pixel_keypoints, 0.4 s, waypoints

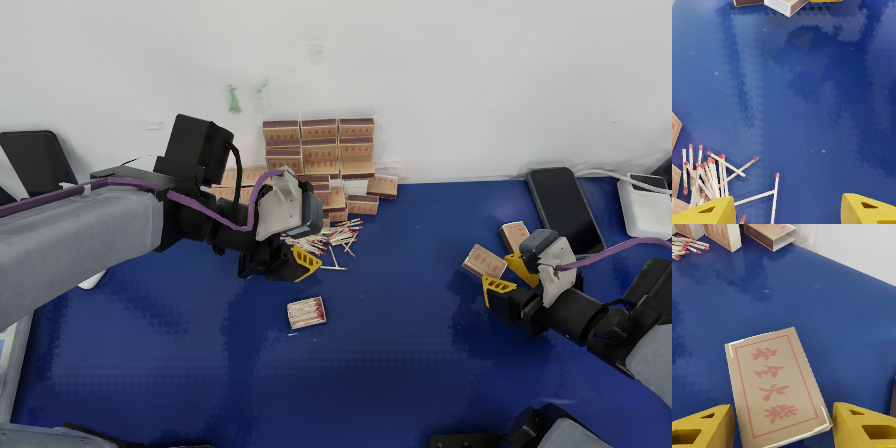R 230 68 588, -53 -40 75, 78 -56 26, 39. L -31 29 550, 82 25 51, 3 88 -48, 39. Camera 604, 2 -46 -89

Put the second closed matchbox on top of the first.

R763655494675579513706553496 L390499500477566498477501502
